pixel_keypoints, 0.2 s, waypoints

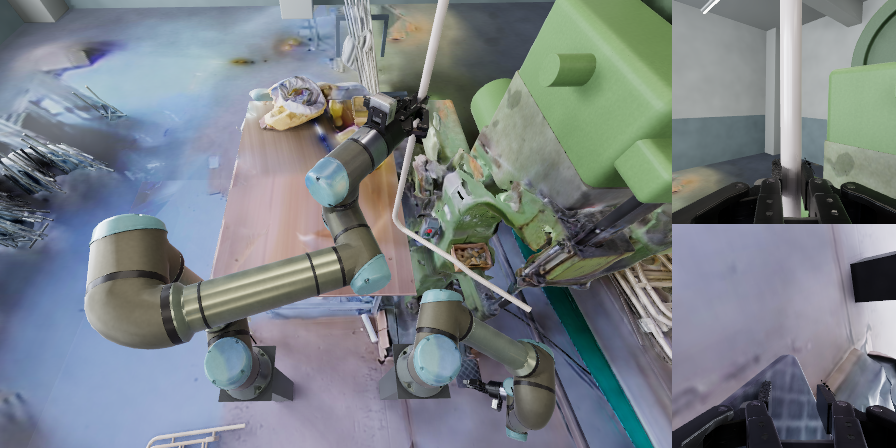R 671 815 1553, -65 17 74, -66 -60 -45, 40. L 179 -262 649, 65 -65 40, 76 54 -37, 17. Camera 1122, -1 -54 -84

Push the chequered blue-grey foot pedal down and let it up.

R653744503633741505627733501 L551361500587320505579314496
